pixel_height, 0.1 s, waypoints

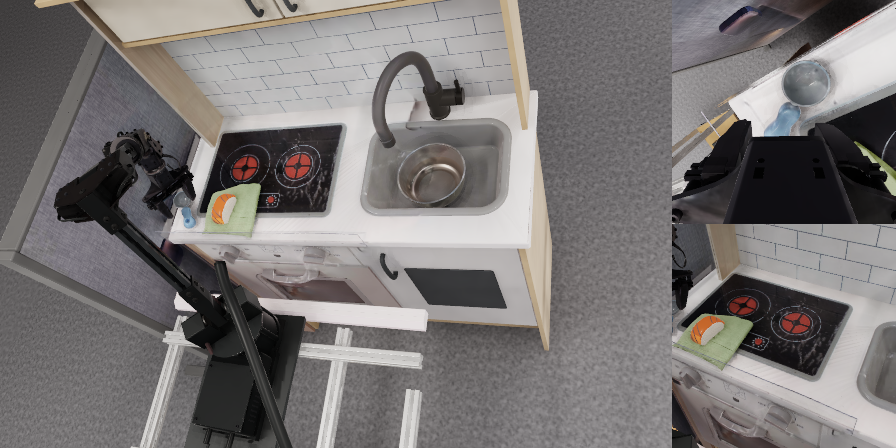R -620 798 559, -13 98 -17, 66 22 72, 45. Camera 914, -31 83 47, 93 36 0

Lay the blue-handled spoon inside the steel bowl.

R177203113503512502495
